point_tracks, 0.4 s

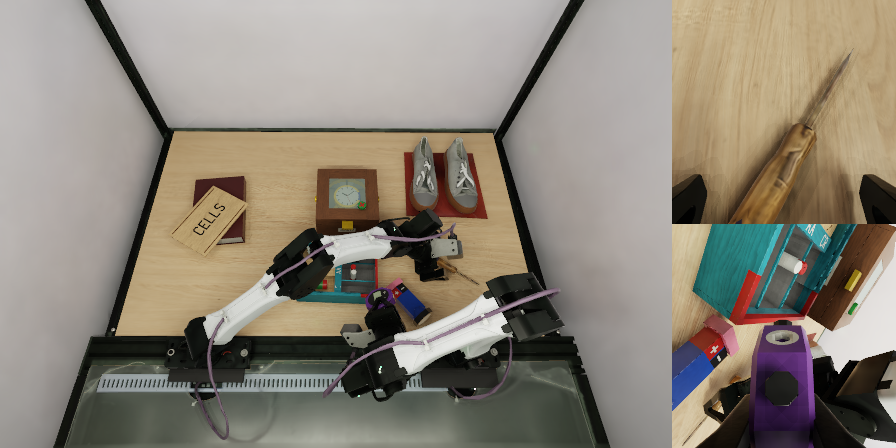R 106 187 838, -2 -45 89, -43 -80 -42, 24. L 299 113 1025, 73 41 55, -6 84 -55, 83. Camera 961, 1 -50 -86
0: (390.2, 344.9, 0.731)
1: (385.7, 312.5, 0.847)
2: (378.6, 298.9, 0.828)
10: (416.8, 248.1, 0.959)
11: (444.5, 281.2, 0.997)
12: (441.0, 248.2, 1.053)

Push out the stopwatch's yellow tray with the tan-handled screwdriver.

0: (390.2, 344.9, 0.730)
1: (383.8, 308.9, 0.842)
2: (380.6, 302.7, 0.833)
10: (420.4, 249.2, 0.964)
11: (446.8, 282.5, 1.003)
12: (445.0, 248.7, 1.056)
